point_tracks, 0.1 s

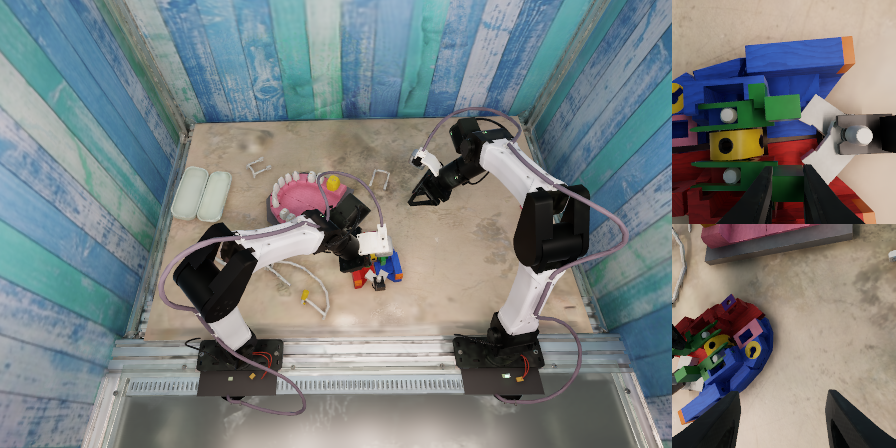R 201 -70 947, -64 40 65, 40 -55 73, 45. L 79 92 942, 52 39 76, 8 87 -49, 17. Camera 924, -2 -50 -86
0: (455.1, 173.7, 0.869)
1: (411.7, 203.2, 0.923)
2: (418.1, 190.4, 0.971)
10: (343.5, 244.0, 0.850)
11: (368.2, 267.1, 0.933)
12: (366.5, 253.7, 0.951)

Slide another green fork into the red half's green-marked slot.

0: (446.0, 165.6, 0.894)
1: (407.1, 195.5, 0.962)
2: (413.5, 180.6, 1.003)
10: (344.4, 243.5, 0.852)
11: (368.8, 265.5, 0.935)
12: (368.5, 257.5, 0.946)
